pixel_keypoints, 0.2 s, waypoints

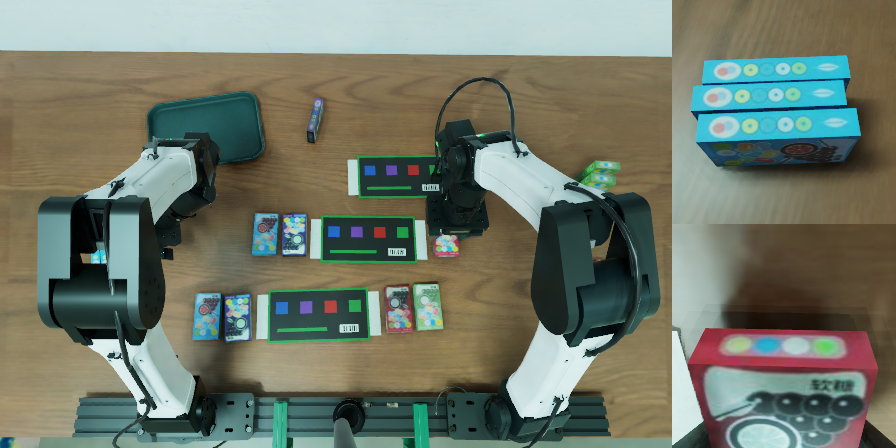R 210 20 818, -1 49 87, 100 1 0, 46. L -356 14 755, -78 36 51, -21 -92 33, 89. Camera 799, 1 -33 -94

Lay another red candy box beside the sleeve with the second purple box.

R625466500593515500625516500 L336475510291472500298561499
